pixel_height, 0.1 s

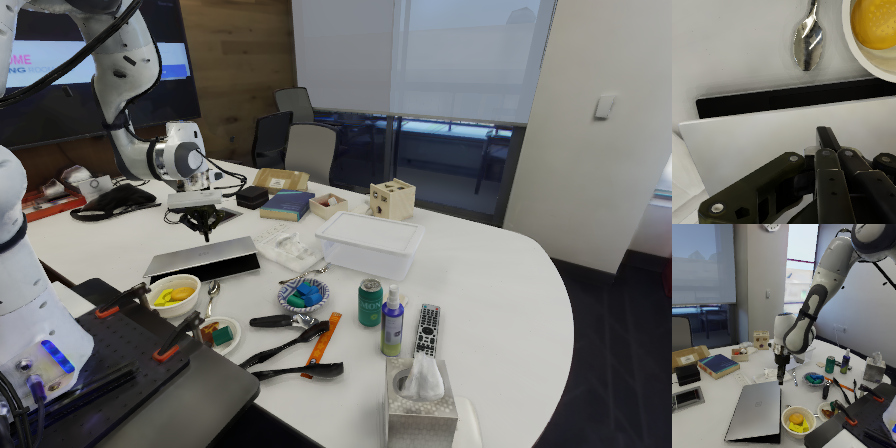R -408 489 872, -1 100 -1, -97 -1 -24, 0. Camera 649, -1 46 89, 100 2 0

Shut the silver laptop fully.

R210242135501500499501
